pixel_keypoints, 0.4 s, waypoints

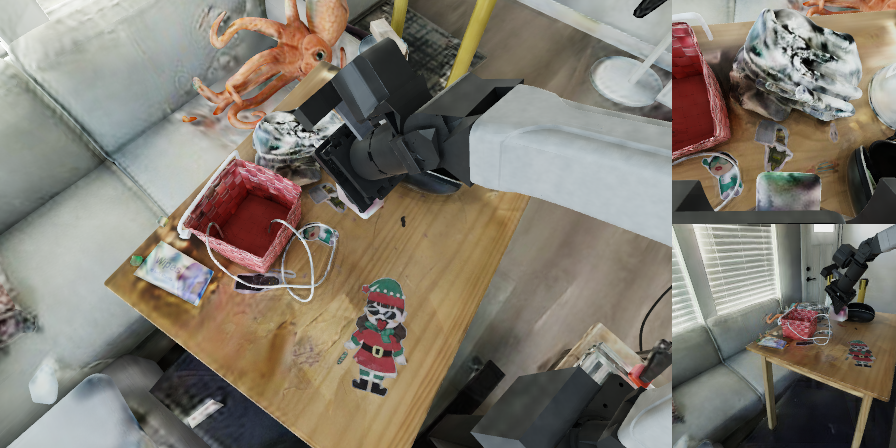R 41 -51 538, -34 -1 94, 68 -69 24, 43. Camera 545, 1 -45 -89

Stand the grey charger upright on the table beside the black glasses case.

R562454561509480546531445544
